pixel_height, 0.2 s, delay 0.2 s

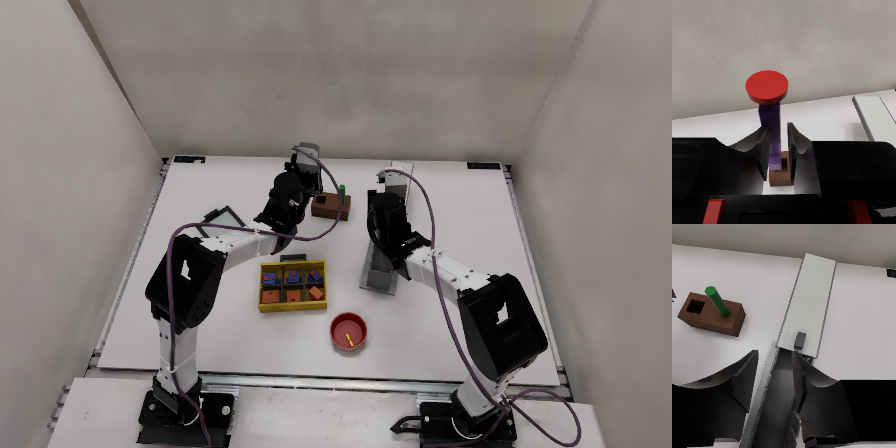R 113 793 586, 0 35 94, 100 -5 2, 33. L -65 739 681, 22 -2 98, 98 0 -22, 18. Camera 968, -1 83 56, 100 1 0

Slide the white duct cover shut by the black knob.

R395198166510529505501 L318166197496496502482
